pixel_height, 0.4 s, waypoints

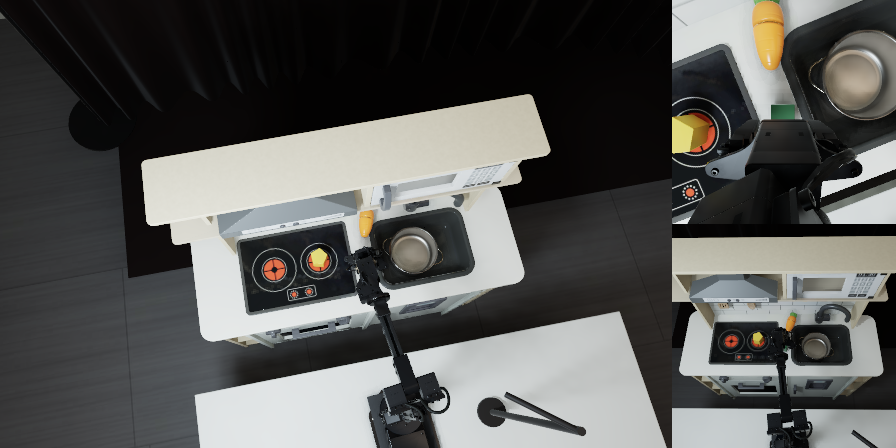R 70 1185 262, 6 96 27, 98 0 -19, 47. Camera 1308, 0 96 29, 100 0 0

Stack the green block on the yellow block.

R366261093500499501499
